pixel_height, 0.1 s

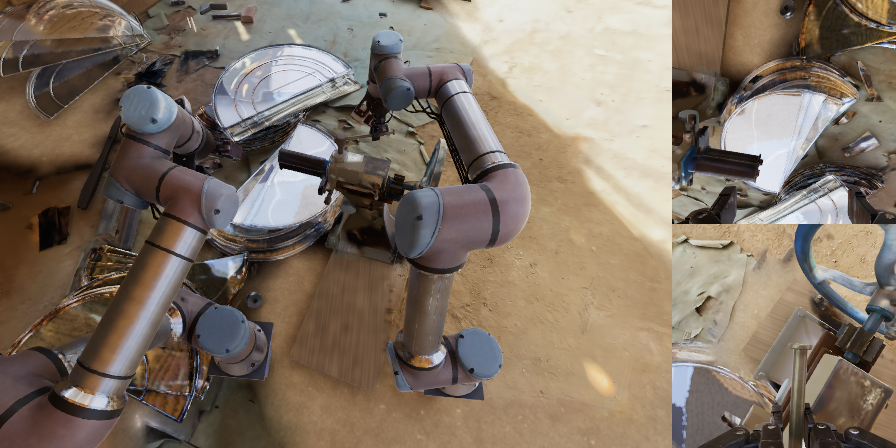R 136 825 804, 0 100 0, 26 0 -97, 18. L -279 673 579, 5 89 46, -100 1 10, 87. Camera 1357, 2 87 50, 100 -2 0

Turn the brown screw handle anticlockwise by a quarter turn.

R374135532499500500499
